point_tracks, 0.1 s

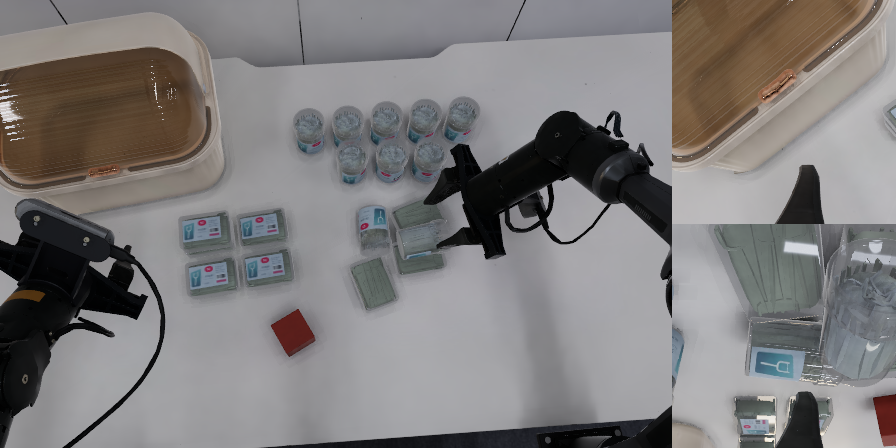R 155 -4 777, -54 39 75, 22 92 -33, 64. L -283 23 616, -3 -45 89, 87 42 24, 65. Camera 845, 0 -34 -94
0: (504.2, 185.0, 0.688)
1: (433.2, 195.8, 0.791)
2: (449.2, 248.2, 0.764)
10: (46.3, 304.5, 0.509)
11: (128.7, 258.6, 0.626)
12: (56.7, 228.8, 0.605)

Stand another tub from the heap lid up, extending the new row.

0: (498.8, 189.3, 0.697)
1: (428.1, 195.8, 0.803)
2: (446.8, 256.0, 0.771)
10: (46.4, 304.3, 0.509)
11: (129.1, 258.6, 0.626)
12: (56.2, 228.4, 0.605)
